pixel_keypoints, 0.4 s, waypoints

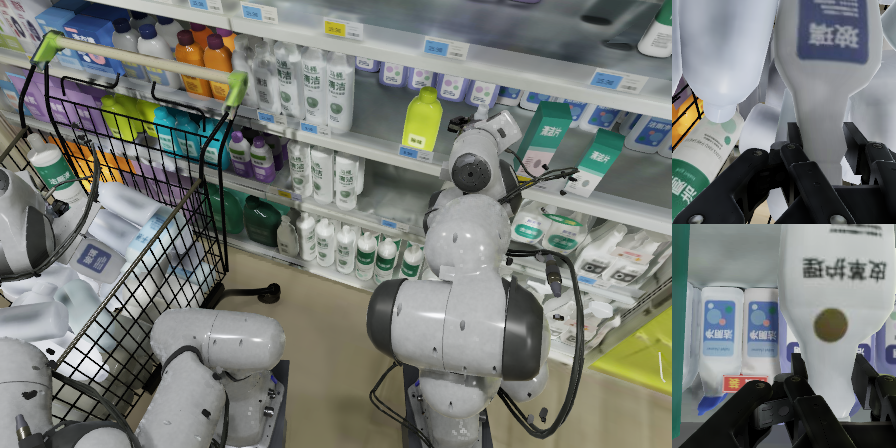R 351 -250 1040, 32 -47 82, -94 -27 22, 38. L -627 35 963, -27 28 92, -31 88 -36, 37. Camera 1141, 0 -60 -80

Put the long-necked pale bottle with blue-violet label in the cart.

R640370500647349504639345496 L201503508221532515225521501
